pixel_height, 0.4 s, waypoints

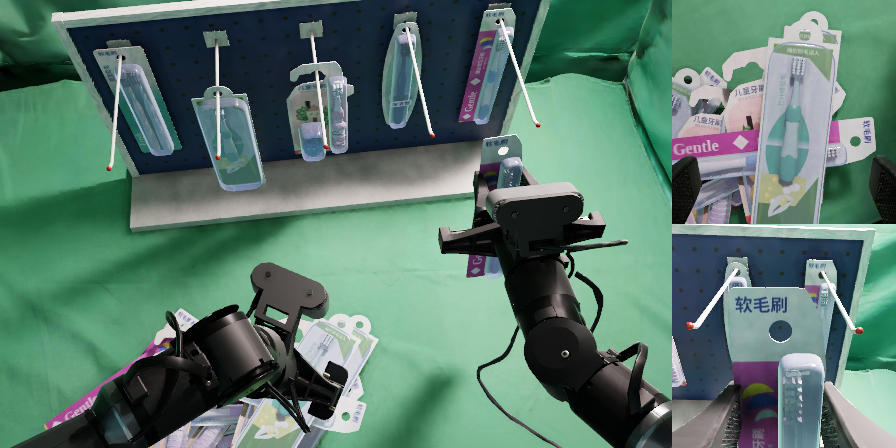R 162 615 394, -10 22 97, 99 -2 11, 40. L -71 725 230, 14 94 31, 91 1 -42, 95. Camera 908, -2 87 49, 100 2 0

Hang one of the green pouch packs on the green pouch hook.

R501182293500500500489 L316356119487511508493
